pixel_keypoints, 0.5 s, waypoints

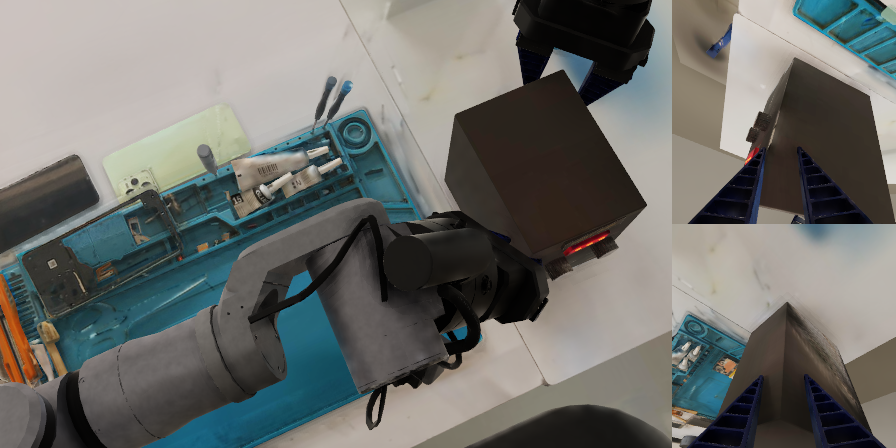R 212 -124 876, -9 48 87, 93 35 -9, 42. L 172 28 842, 51 -2 86, -73 -54 42, 33. Camera 993, 0 -24 -97

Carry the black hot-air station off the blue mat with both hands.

R751196498681310496737339497 L632535496662497494704539497
